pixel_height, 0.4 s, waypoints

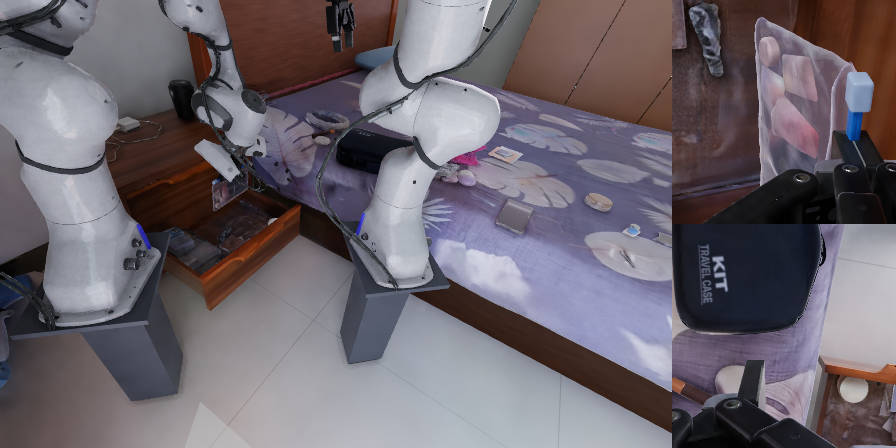R 46 187 990, 24 97 -9, -37 0 -93, 88. L -312 591 895, -41 87 27, -79 -48 38, 4. Camera 895, 8 64 77, 99 -12 0

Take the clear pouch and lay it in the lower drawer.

R345051707500500500501 L222177305500501500496
